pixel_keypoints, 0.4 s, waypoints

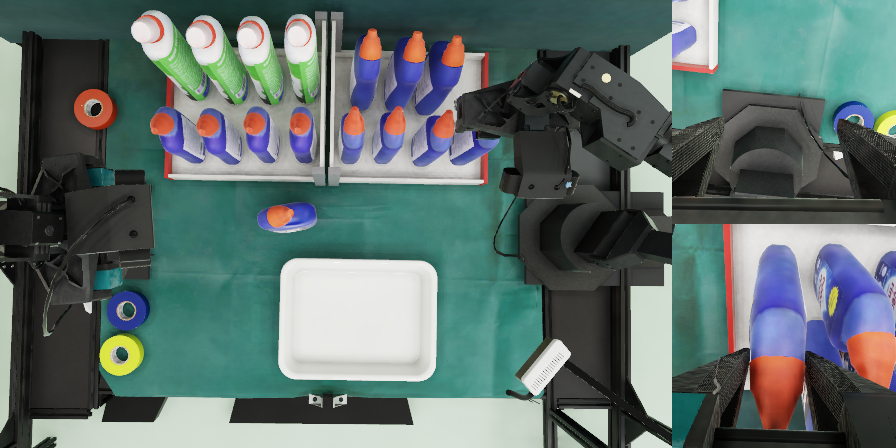R 234 -143 643, -2 3 100, -100 -2 -2, 31. L -259 8 525, 13 3 99, 9 100 -4, 67. Camera 854, 2 -3 -100

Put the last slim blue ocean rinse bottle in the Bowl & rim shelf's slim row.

R690324523660360518648360519 L211506500292566499287454500
